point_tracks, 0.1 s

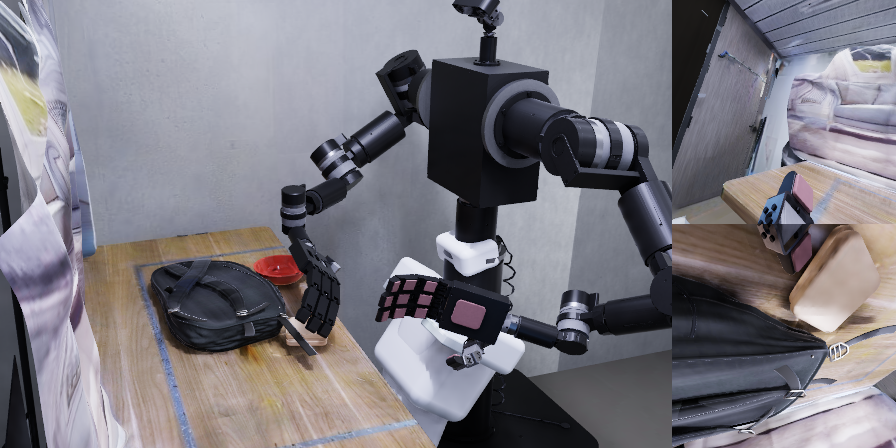R -84 234 1904, 46 89 -7, -49 18 -85, 117, tips -36 84 168, 69 210 227, 66 238 202, 66 258 170. L 223 255 1529, -74 67 -5, 57 67 47, 122, tips -34 -91 164, 69 -223 214, 64 -250 188, 62 -267 155. Camera 915, 0 -94 -34
0: (283.0, 272.7, 1.913)
1: (317.2, 306.3, 1.963)
2: (289.6, 321.4, 1.846)
3: (-0.036, 0.084, 0.168)
4: (0.069, 0.210, 0.227)
5: (0.066, 0.238, 0.202)
6: (0.066, 0.258, 0.170)
10: (484.3, 307.2, 1.535)
11: (459.1, 365.2, 1.563)
12: (425.0, 325.1, 1.496)
13: (-0.034, -0.091, 0.164)
14: (0.069, -0.223, 0.214)
15: (0.064, -0.250, 0.188)
16: (0.062, -0.267, 0.155)

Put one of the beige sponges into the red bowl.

0: (283.0, 272.6, 1.913)
1: (317.2, 306.2, 1.963)
2: (289.6, 321.3, 1.846)
16: (0.061, -0.267, 0.155)
